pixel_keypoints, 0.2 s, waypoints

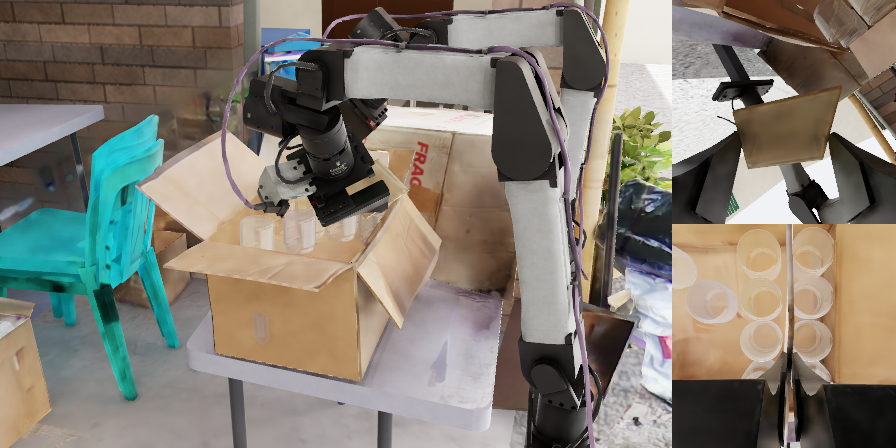R 22 -148 1332, -65 57 50, 31 -39 86, 4. L 43 -54 1046, 17 48 86, -41 -76 51, 76. Camera 693, -1 -92 -39

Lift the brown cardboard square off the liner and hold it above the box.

R555322502509389503512385500 L517373500517412499543480501
